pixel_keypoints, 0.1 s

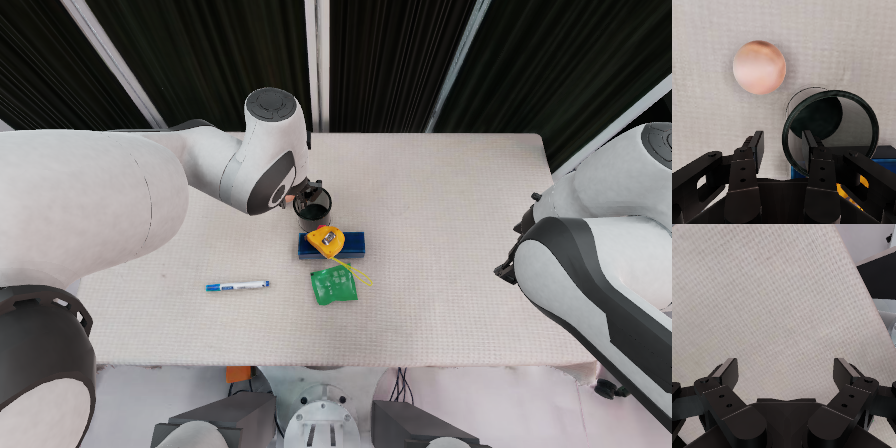R 306 47 631, -2 36 93, -53 79 -31, 85. L -96 -49 803, -2 36 93, 100 0 2, 35. Camera 840, 2 -36 -93

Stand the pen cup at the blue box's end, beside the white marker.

R712505500684503501661579499 L454431525472468521446468521
